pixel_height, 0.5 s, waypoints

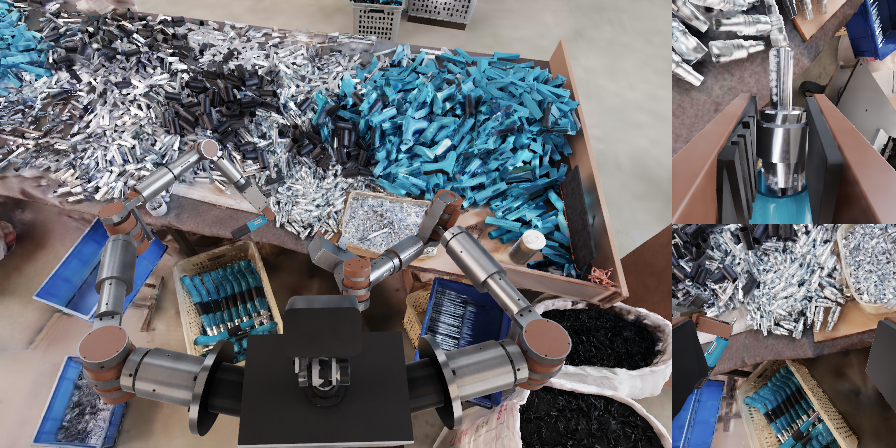R -17 955 504, -21 57 79, 80 56 -19, 72. L -221 1088 681, 52 81 -27, 48 -54 -69, 17. Camera 1222, 0 86 51, 100 0 0

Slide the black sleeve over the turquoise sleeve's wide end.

R330242267500502500500 L254216087542548517483
